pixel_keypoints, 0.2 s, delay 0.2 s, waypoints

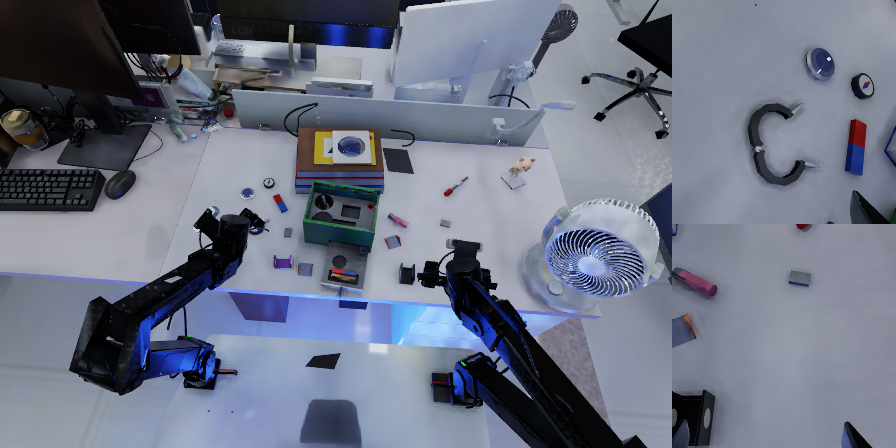R 272 103 880, 10 -32 94, 99 14 -5, 71. L -256 21 968, -15 -29 95, 65 -75 -13, 88. Camera 932, 2 -52 -85

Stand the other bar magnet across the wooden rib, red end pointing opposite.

R667588467629556474664560478 L404507527419474534406526525
